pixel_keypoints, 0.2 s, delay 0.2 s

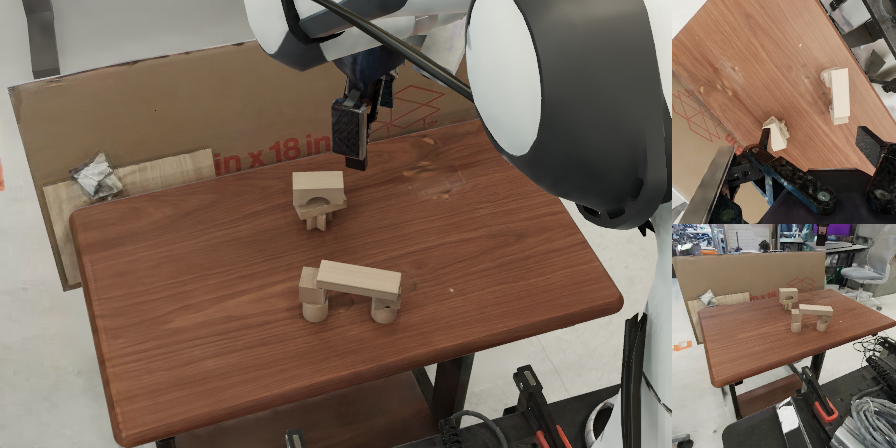R 36 -91 1049, 4 62 78, -33 75 -58, 88. Camera 944, 1 -66 -75

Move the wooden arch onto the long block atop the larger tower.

R501226563508303557495407555
